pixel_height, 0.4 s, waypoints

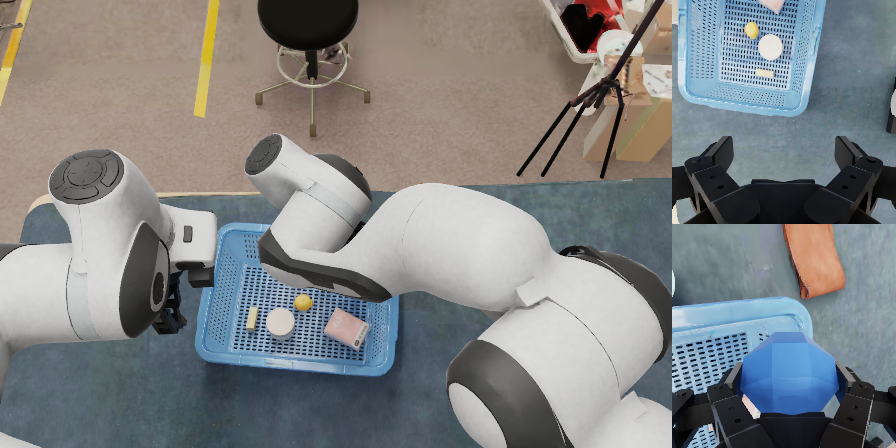R 48 993 429, 47 88 -7, 87 -47 -14, 68. L -226 812 292, 3 100 1, 5 1 -100, 85. Camera 1137, -1 90 44, 100 1 0

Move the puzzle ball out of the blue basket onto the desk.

R421244160502500519460 L233300256500517501489
